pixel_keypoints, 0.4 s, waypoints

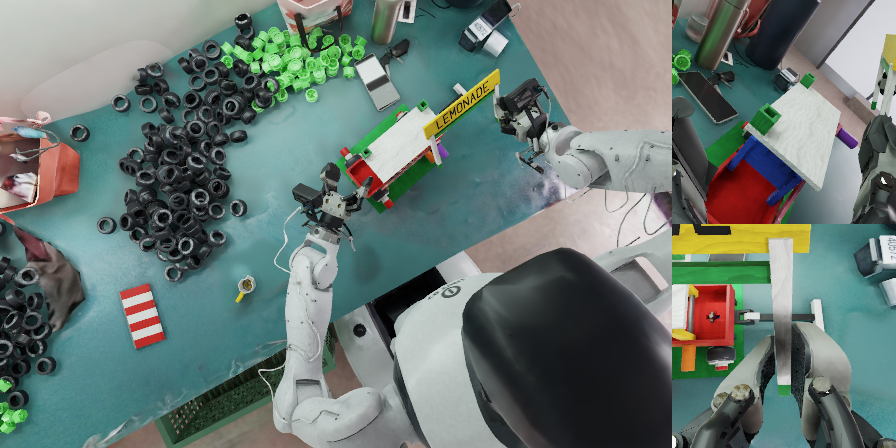R 382 -277 1017, -49 -62 61, 79 -61 1, 9. L 37 -125 1027, 37 -93 -7, 74 34 -57, 99. Camera 1265, 0 -4 -100

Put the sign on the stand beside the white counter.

R654365508613311455620302456 L497491500536433498496410502
